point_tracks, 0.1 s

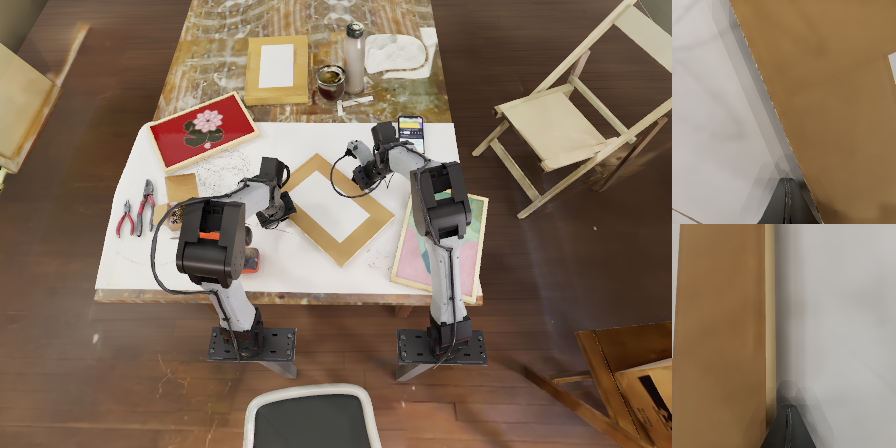R 57 -132 1104, -50 19 84, 68 -52 52, 0. L -158 -21 1049, 6 21 98, 90 -44 5, 0. Camera 933, -2 -46 -89
0: (378.9, 168.0, 1.002)
1: (352.8, 182.0, 1.098)
2: (357.1, 179.0, 1.109)
10: (271.7, 205.9, 0.932)
11: (284.3, 215.3, 1.050)
12: (278.1, 218.3, 1.049)

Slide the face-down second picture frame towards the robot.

0: (372.1, 171.2, 0.993)
1: (344.8, 186.3, 1.084)
2: (348.9, 183.3, 1.095)
10: (275.9, 200.2, 0.926)
11: (290.6, 208.3, 1.044)
12: (284.4, 211.4, 1.044)
